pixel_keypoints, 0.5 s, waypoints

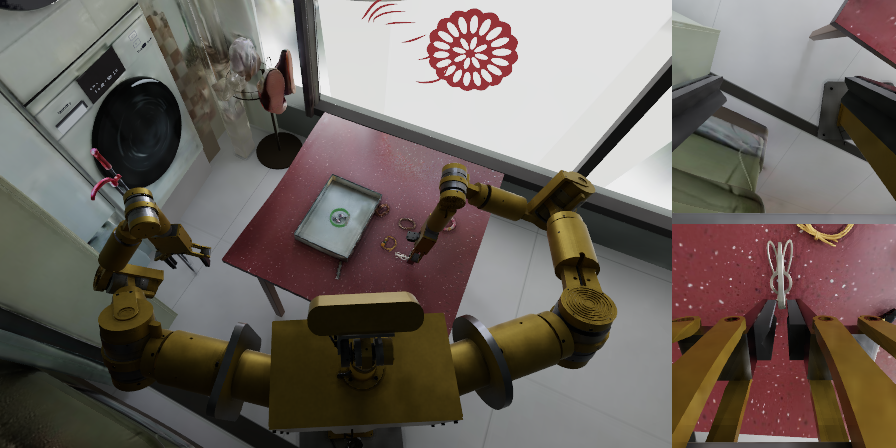R 252 112 1281, -9 46 88, 37 -81 46, 10. L -455 132 1224, 2 51 86, 100 -6 1, 91. Camera 1217, -1 -49 -87

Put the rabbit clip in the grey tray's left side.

R530498506519523508522516505 L344537500375561500340564500
